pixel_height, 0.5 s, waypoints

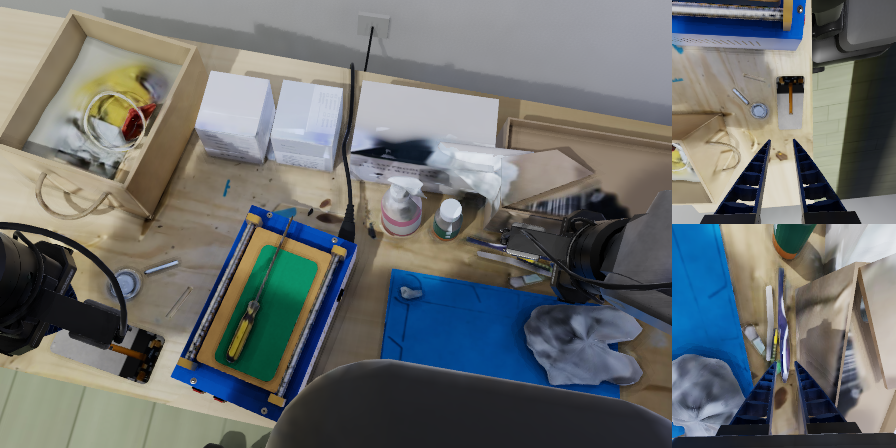R 328 799 219, 2 96 28, 21 -27 94, 25. L -335 687 117, 0 100 0, -31 0 -95, 30. Camera 848, 0 95 32, 100 0 0

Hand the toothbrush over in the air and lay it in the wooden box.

R553255017500500500501 L062311161500500500499
